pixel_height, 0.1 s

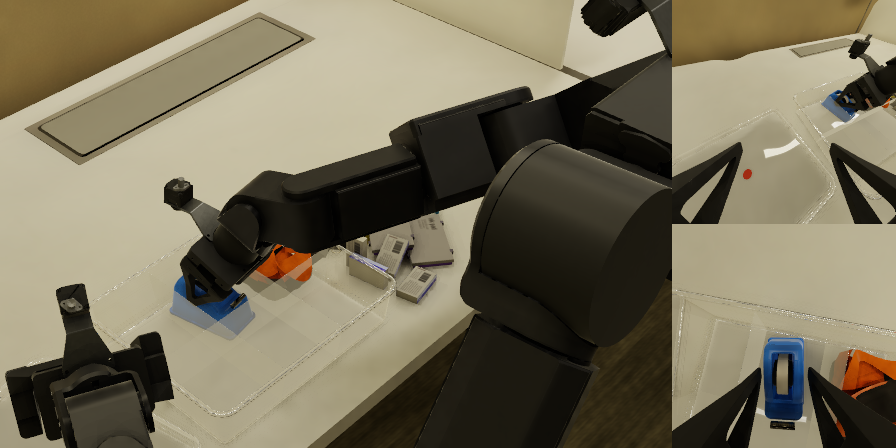R -160 901 987, -44 88 19, 51 7 86, 53. L -256 802 757, -33 47 82, 93 0 37, 99. Camera 949, 0 63 77, 100 1 0

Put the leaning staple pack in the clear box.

R207283051500500500506 L084367147500500500500
